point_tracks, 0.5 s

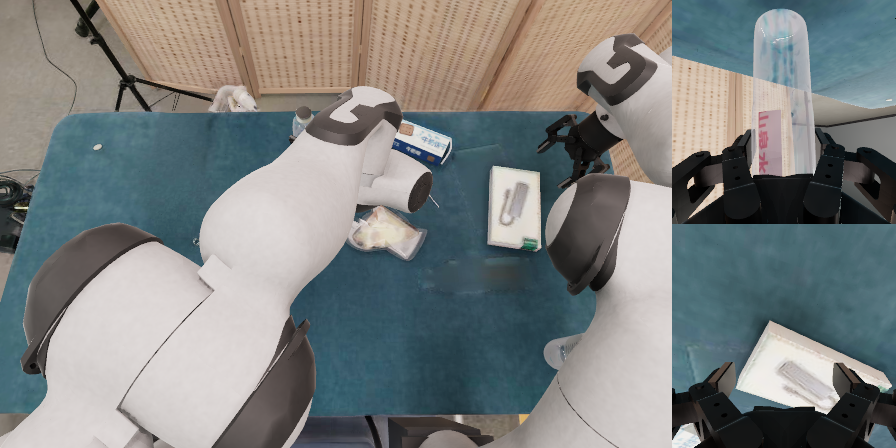R 475 -124 899, -32 45 84, 31 88 -35, 85. L -63 -190 861, -60 -43 67, -74 61 -27, 49. Camera 873, 0 -37 -93
0: (598.2, 133.0, 0.799)
1: (540.1, 148.2, 0.917)
2: (563.9, 187.8, 0.880)
10: (340.8, 151.5, 0.780)
11: (293.4, 142.8, 0.851)
12: (318.5, 124.8, 0.870)

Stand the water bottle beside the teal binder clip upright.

0: (598.2, 133.0, 0.799)
1: (540.1, 148.3, 0.917)
2: (563.8, 187.8, 0.880)
10: (345.1, 156.7, 0.806)
11: (306.7, 140.7, 0.882)
12: (317.3, 133.1, 0.889)
